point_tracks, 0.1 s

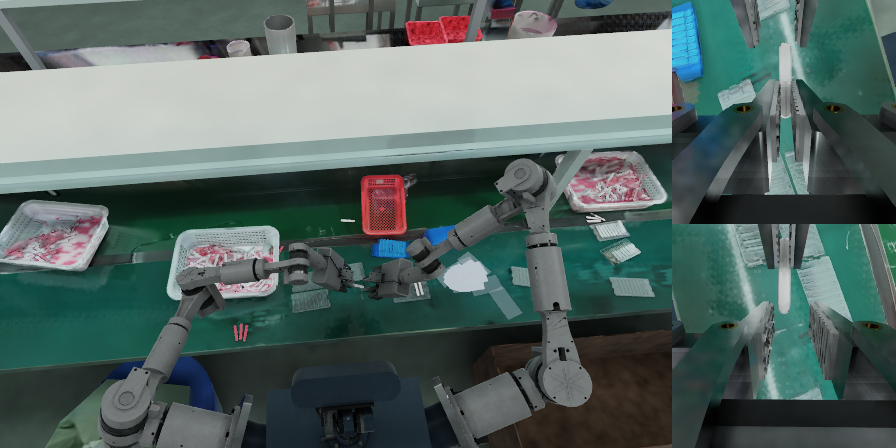R 97 186 1258, -43 23 87, 17 -93 33, 24. L 41 182 1258, 41 37 83, -17 93 -33, 7. Camera 1295, -1 -56 -83
0: (388.9, 280.4, 1.154)
1: (366.6, 292.0, 1.251)
2: (368.7, 277.8, 1.266)
10: (333.3, 272.6, 1.158)
11: (348.7, 287.7, 1.254)
12: (350.2, 279.2, 1.262)

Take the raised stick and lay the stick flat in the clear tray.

0: (387.5, 280.5, 1.154)
1: (365.4, 291.5, 1.252)
2: (367.3, 278.5, 1.265)
10: (333.3, 272.6, 1.158)
11: (348.9, 287.0, 1.254)
12: (350.1, 279.9, 1.262)
